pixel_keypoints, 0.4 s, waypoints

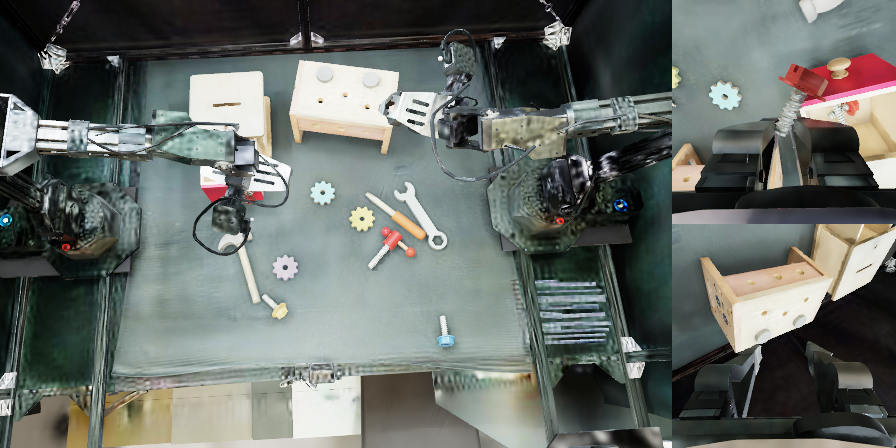R 103 -200 853, -50 -34 80, -83 -9 -56, 43. L -142 -83 914, 6 14 99, -98 -20 9, 6. Camera 995, 0 -29 -96

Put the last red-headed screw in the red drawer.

R600354515572342516542330516 L380374537388402531398402534
